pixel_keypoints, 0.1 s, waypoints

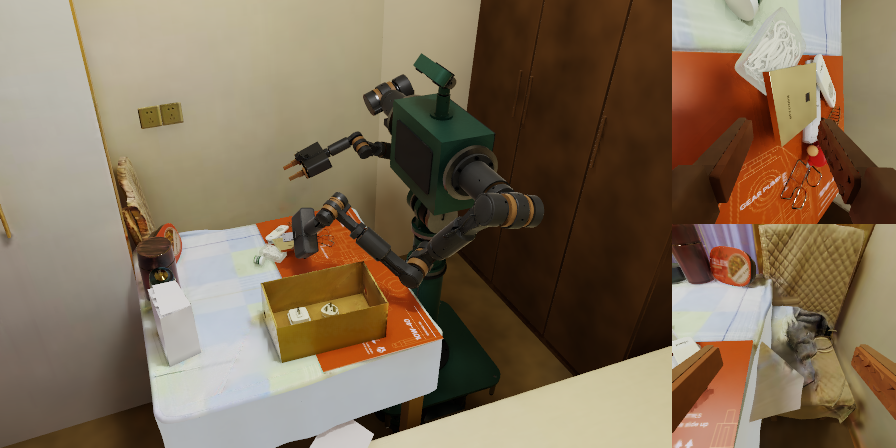R -172 -191 2259, -89 46 -4, -32 -55 78, 72. L -138 58 2002, -38 27 89, -12 -96 24, 36. Camera 1270, 0 -83 -56

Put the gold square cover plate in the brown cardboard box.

R482401500457432500451414500 L474518517460521515463541518
